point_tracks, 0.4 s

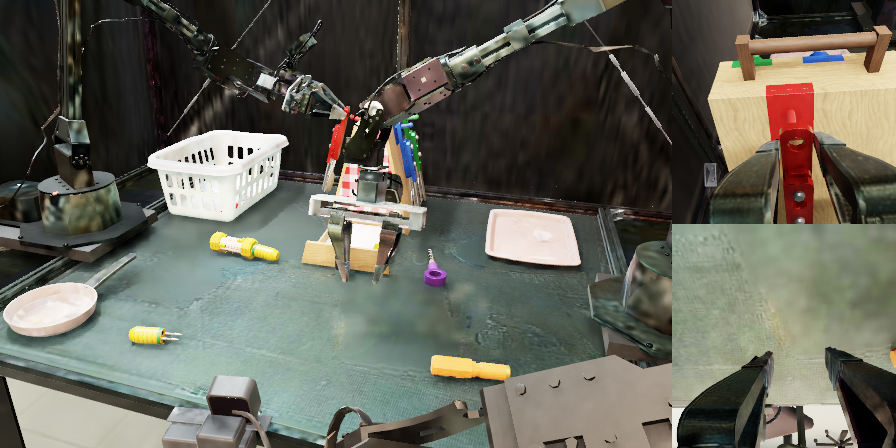R 33 66 742, -9 98 16, 95 13 -29, 35. L 9 -217 1093, 92 37 -12, -27 39 -88, 22. Camera 432, 0 -92 -40
0: (369.2, 183.3, 0.723)
1: (340.8, 270.3, 0.750)
2: (380.8, 276.7, 0.734)
10: (284.7, 91.9, 1.107)
11: (337.9, 115.1, 1.075)
12: (343.5, 110.4, 1.111)

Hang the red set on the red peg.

0: (369.2, 183.3, 0.723)
1: (340.4, 270.2, 0.750)
2: (381.2, 276.7, 0.734)
10: (287.1, 91.8, 1.108)
11: (341.5, 114.6, 1.085)
12: (344.2, 112.4, 1.103)
